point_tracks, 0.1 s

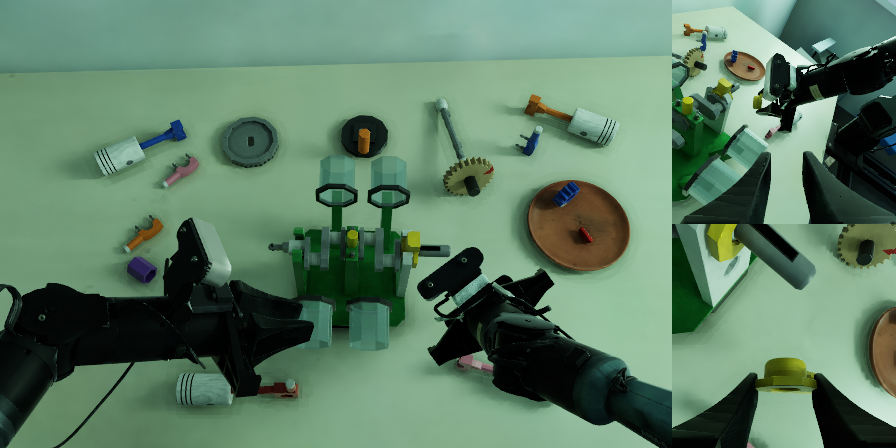R 181 102 805, 2 -9 100, 80 -59 -7, 42. L -43 96 620, 89 3 46, 38 53 -76, 25. Camera 855, -1 -44 -90
0: (500.0, 327.1, 0.685)
1: (457.7, 317.8, 0.807)
2: (497.4, 289.7, 0.803)
10: (169.9, 326.6, 0.564)
11: (300.2, 336.3, 0.603)
12: (285.2, 306.5, 0.637)

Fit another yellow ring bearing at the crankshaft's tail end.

0: (495.0, 320.9, 0.656)
1: (450.8, 294.6, 0.773)
2: (464.9, 286.7, 0.774)
10: (166.9, 324.3, 0.555)
11: (301.7, 328.3, 0.588)
12: (285.4, 306.1, 0.626)
